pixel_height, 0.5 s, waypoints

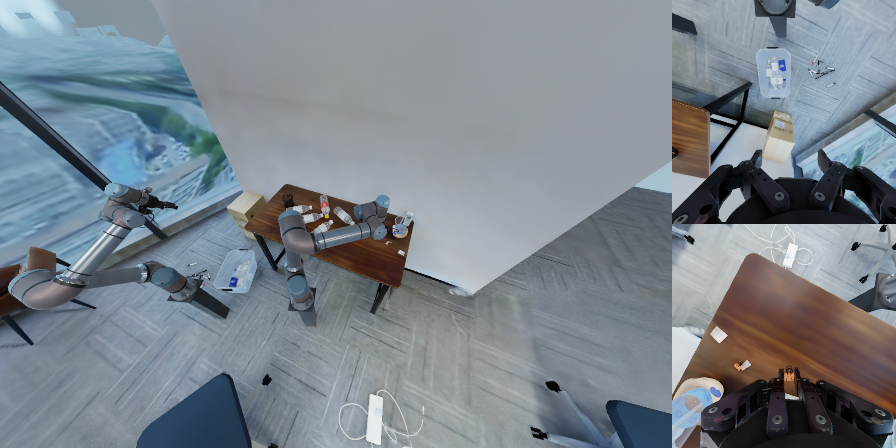R 249 996 749, 0 100 0, -100 0 -7, 18. L -1076 863 875, 4 88 48, -100 1 6, 87. Camera 1125, 0 76 65, 100 0 0

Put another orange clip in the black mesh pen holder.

R359216138508451506482
